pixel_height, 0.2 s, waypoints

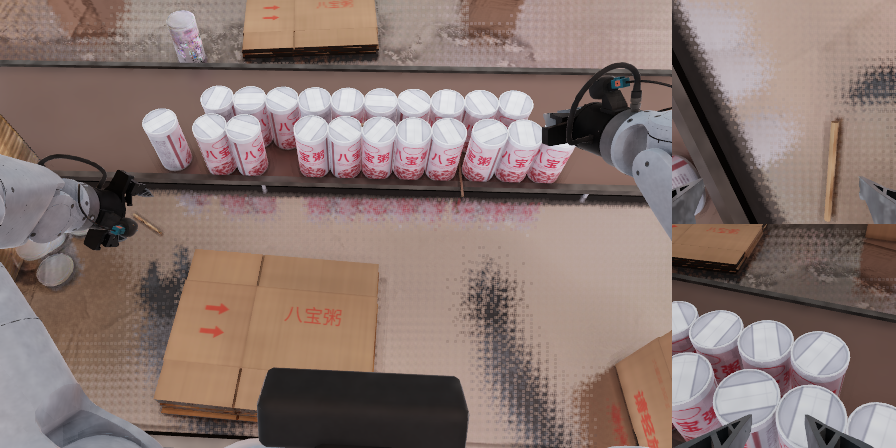R 324 612 560, -21 57 79, 97 1 25, 22. L -390 795 512, 23 84 49, -47 54 -70, 70. Camera 880, -3 86 51, 100 3 0

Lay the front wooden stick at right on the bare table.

R528117256500501500499 L139212085500500500499
